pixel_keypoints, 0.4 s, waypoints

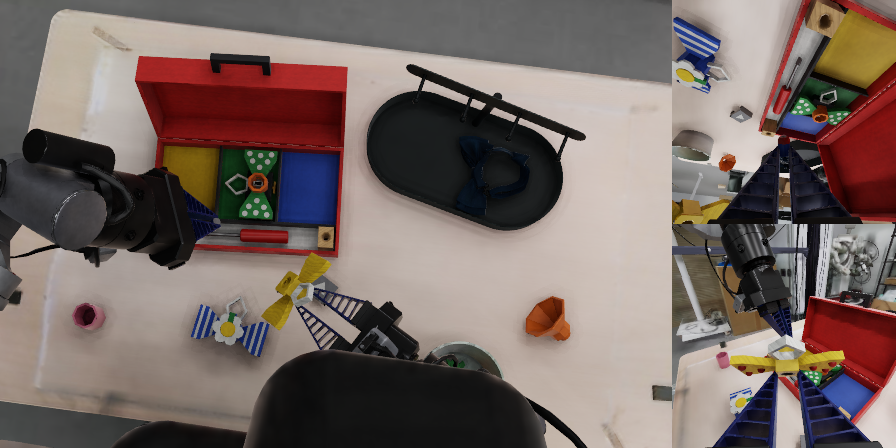R -37 92 1032, -78 -59 20, 62 -77 14, 22. L -164 -2 1101, 45 10 89, -28 -93 25, 11. Camera 1222, 0 -18 -98

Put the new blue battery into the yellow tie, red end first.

R547701500466621502476601499 L315524483385508473393525472
